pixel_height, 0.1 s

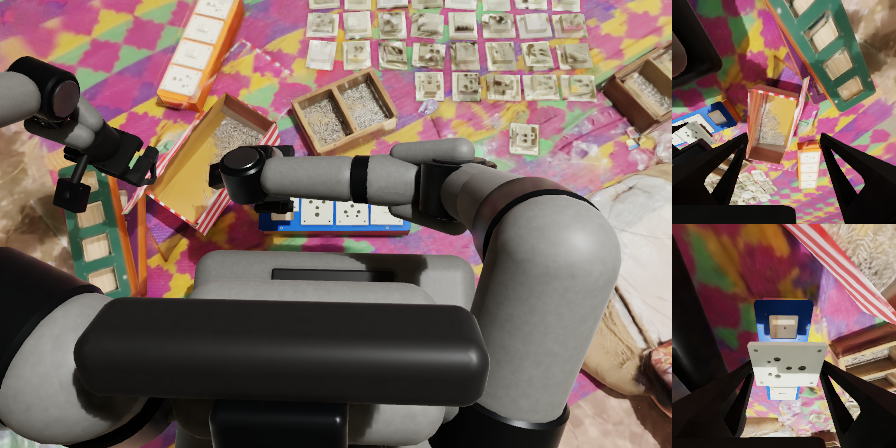R -125 854 331, 7 100 0, -1 0 100, 74. L -371 745 333, 0 100 0, -93 0 37, 89. Camera 986, -3 95 30, 100 3 0

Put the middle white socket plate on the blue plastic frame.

R277198110501502499489 L128169240500500500501
